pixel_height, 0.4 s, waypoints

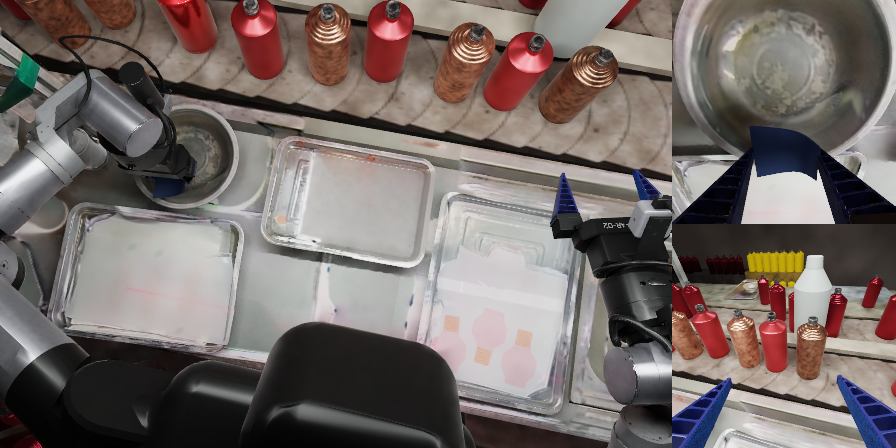R 379 771 226, -5 26 96, 100 1 5, 103. L -305 995 291, 1 100 0, 99 -1 -10, 62. Camera 1076, 0 98 20, 100 0 0

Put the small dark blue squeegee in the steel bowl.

L184153075500499500496
